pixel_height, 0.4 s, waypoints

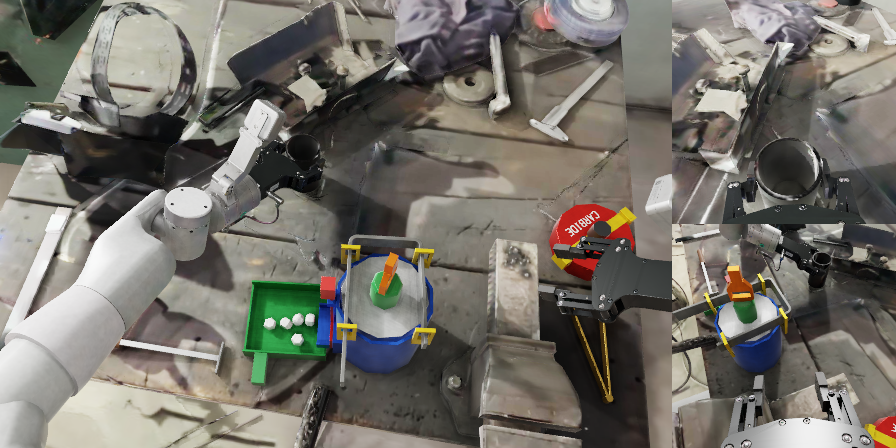R 247 607 258, -73 57 37, 46 0 89, 48. L -55 808 546, 55 43 72, 79 0 -61, 56. Camera 879, 0 89 46, 100 0 0

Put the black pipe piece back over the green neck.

R563273272500500500501 L301089243502500499459
